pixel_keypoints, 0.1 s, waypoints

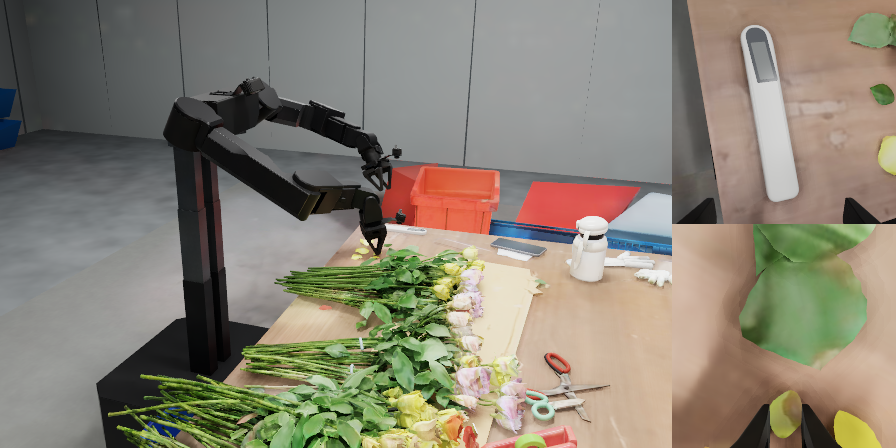R 128 82 2032, 18 92 34, 18 31 -93, 15. L 165 -127 2220, 36 93 -6, -49 13 -86, 59. Camera 788, 0 -94 -34

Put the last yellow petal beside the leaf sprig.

R535485504539535503541540507 L535396500542446498554443502
